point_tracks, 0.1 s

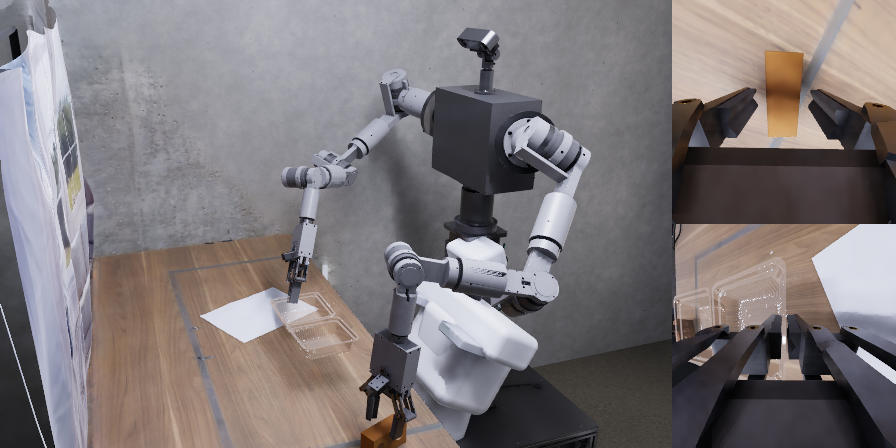R -118 202 1805, -16 97 -20, -35 14 93, 6. L 99 418 1370, -11 93 34, -66 -33 68, 59. Camera 923, 0 -94 -34
0: (300.6, 255.0, 1.829)
1: (294.4, 297.5, 1.793)
2: (291.6, 297.8, 1.817)
10: (391.8, 375.3, 1.329)
11: (370.5, 414.7, 1.397)
12: (397.3, 435.0, 1.343)

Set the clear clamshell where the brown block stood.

0: (300.5, 255.0, 1.829)
1: (294.3, 297.6, 1.794)
2: (291.6, 297.8, 1.817)
10: (392.5, 361.0, 1.317)
11: (370.2, 401.2, 1.385)
12: (397.3, 421.4, 1.332)
